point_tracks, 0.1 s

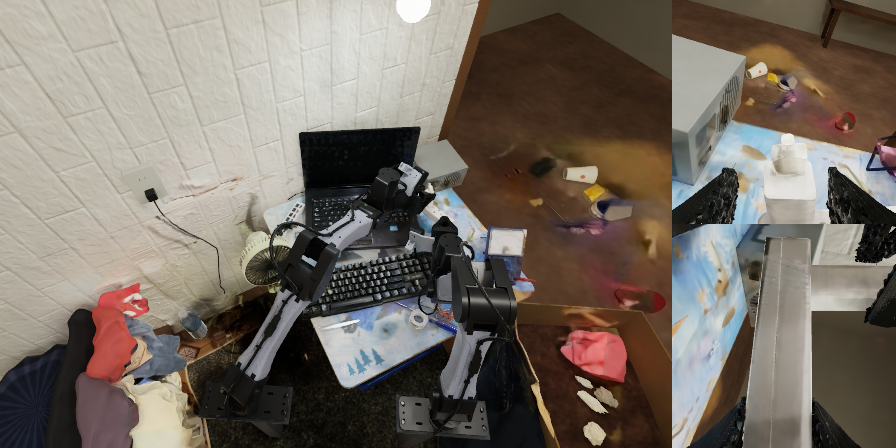R 308 -3 1087, 22 -68 70, -9 -73 -68, 27. L 263 -90 1102, 85 -22 47, 51 57 -65, 46. Camera 989, 0 -57 -82
0: (443.2, 253.6, 1.002)
1: (443.2, 228.8, 1.103)
2: (445.0, 216.6, 1.071)
10: (394.4, 200.6, 1.045)
11: (434.5, 198.8, 1.080)
12: (419.5, 187.1, 1.123)

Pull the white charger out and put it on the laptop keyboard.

0: (444.9, 250.4, 0.993)
1: (446.8, 220.6, 1.079)
2: (447.8, 215.6, 1.065)
10: (396.4, 202.7, 1.054)
11: (435.0, 201.7, 1.094)
12: (420.9, 191.3, 1.135)
